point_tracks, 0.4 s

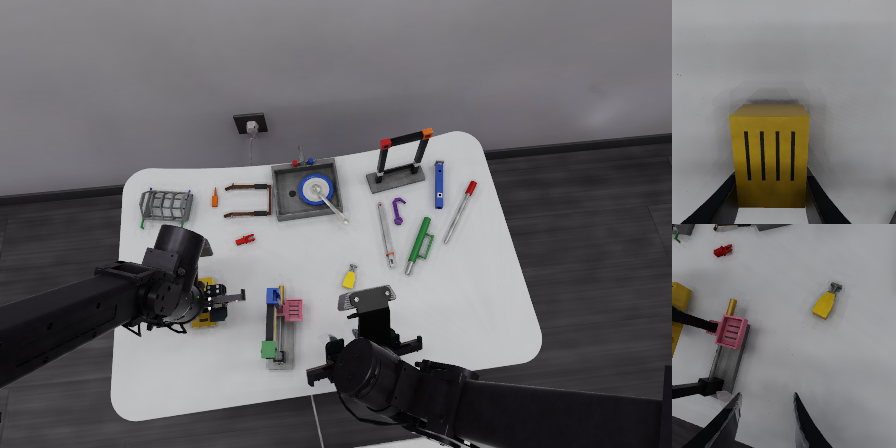R 13 172 651, -41 -16 90, 91 -13 40, 37. L -225 141 720, -2 26 97, 99 -10 5, 40. Camera 743, 0 -37 -93
0: (385.3, 376.1, 0.543)
1: (327.2, 342.5, 0.639)
2: (361.1, 333.7, 0.662)
10: (177.3, 302.4, 0.604)
11: (219.4, 306.4, 0.721)
12: (183.4, 310.3, 0.718)

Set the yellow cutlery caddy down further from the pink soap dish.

0: (363.5, 318.6, 0.583)
1: (344.4, 300.0, 0.703)
2: (378.5, 305.5, 0.701)
10: (178.1, 303.0, 0.607)
11: (208.1, 308.1, 0.723)
12: (196.0, 309.4, 0.722)
